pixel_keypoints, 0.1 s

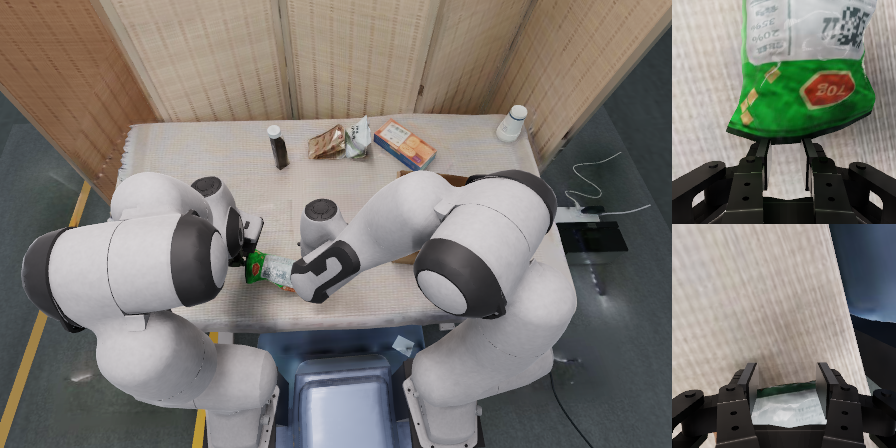R -52 159 1100, -6 58 81, -28 77 -57, 40. L -263 93 1127, 4 53 85, -18 84 -51, 21. Camera 1108, 0 -47 -88

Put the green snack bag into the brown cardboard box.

R486546474487565476481590481 L404514480413557482416541479
